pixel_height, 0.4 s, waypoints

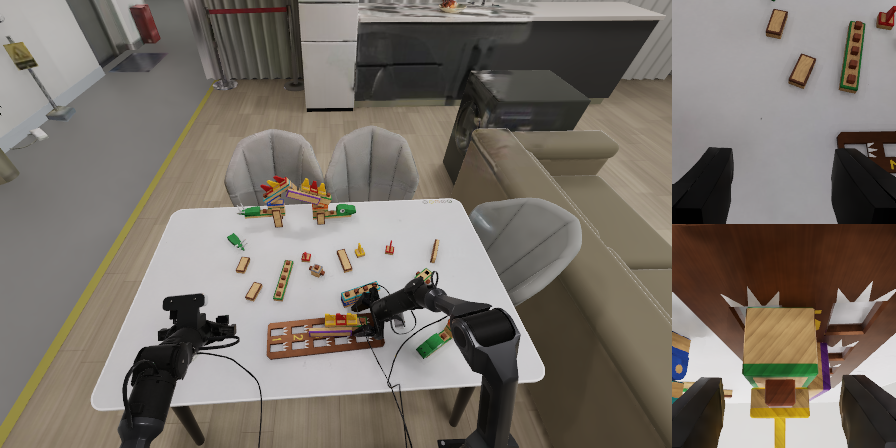R 65 858 418, -71 70 -1, 2 0 -100, 60. L -294 673 324, -6 73 68, 100 1 8, 52. Camera 907, 0 72 69, 100 0 0

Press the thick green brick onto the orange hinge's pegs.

R357321043501499499501 L210322234500500500501
